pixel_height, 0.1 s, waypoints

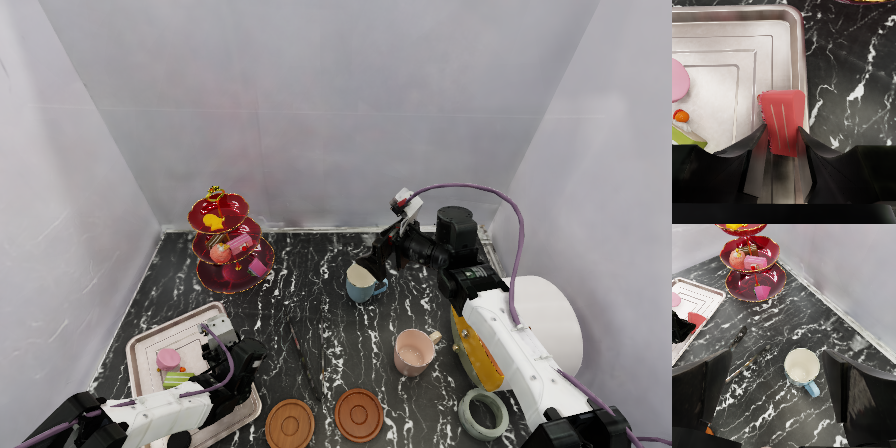R 80 546 475, -77 22 60, 61 1 79, 94. L -273 821 358, -43 45 78, 87 -1 49, 26. Camera 857, 0 71 70, 100 0 0

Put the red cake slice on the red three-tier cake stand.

R373245310500500500501 L225347073500501499474
